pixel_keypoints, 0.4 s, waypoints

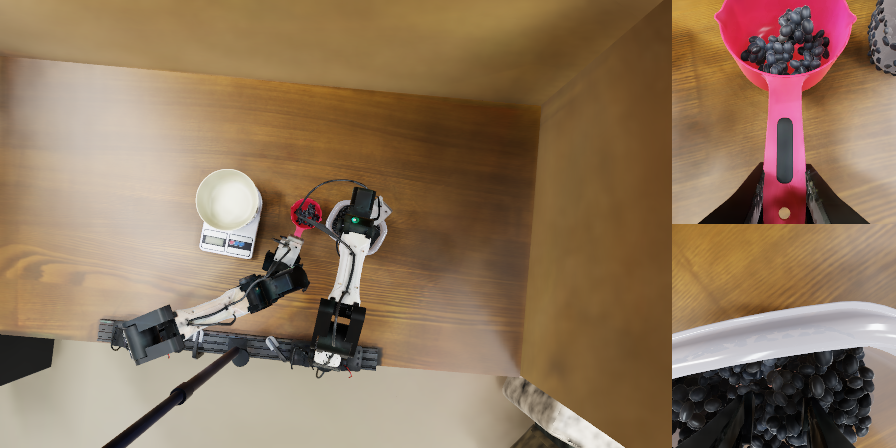R 69 15 1301, 12 2 99, 70 71 -9, 26. L -122 68 1301, 24 -56 79, 93 37 -1, 20. Camera 1342, 0 -7 -100

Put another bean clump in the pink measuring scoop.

R522505510518497510531518509 L442578500460538500453534500
